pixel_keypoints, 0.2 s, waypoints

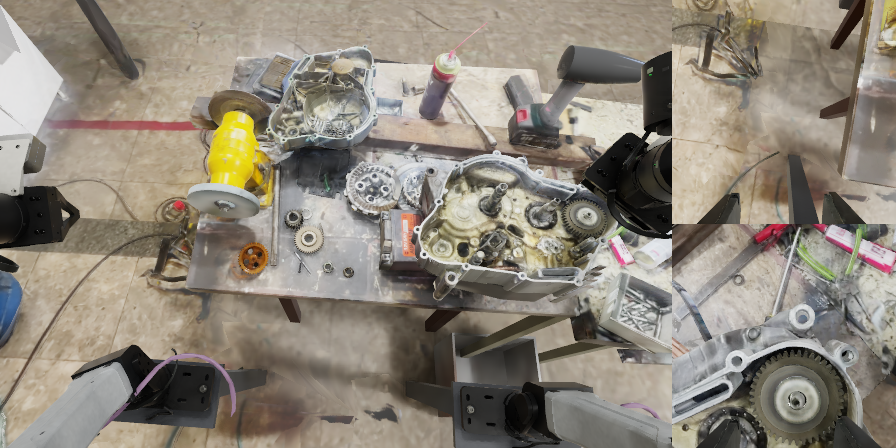R 366 -41 488, 34 5 94, 67 69 -28, 34. L -379 -11 510, -4 -5 100, 100 -9 3, 30. Camera 723, 0 -35 -93

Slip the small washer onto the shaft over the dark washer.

R825429487764433490800474489 L147493500245485500205490500
